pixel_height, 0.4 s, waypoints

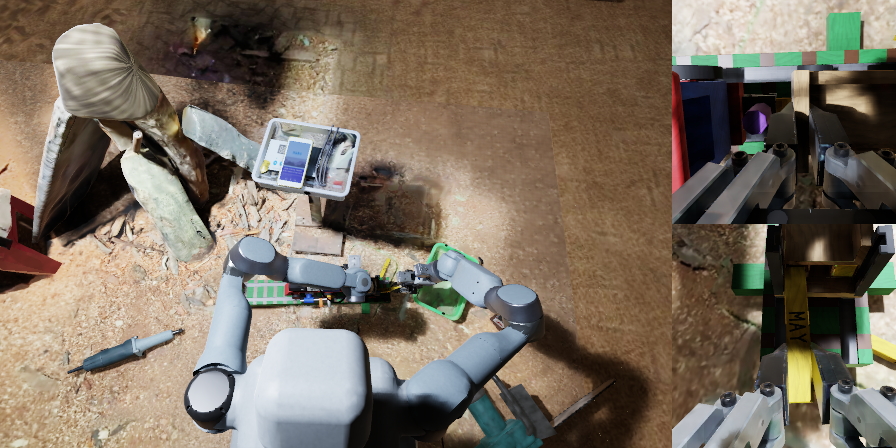R 218 1467 359, -56 82 -7, -8 3 100, 15. L 62 1446 377, 0 97 24, 100 0 0, 8. Camera 1568, 0 92 40, 100 0 0

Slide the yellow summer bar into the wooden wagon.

R391289102501504503497 L352283122500500500492
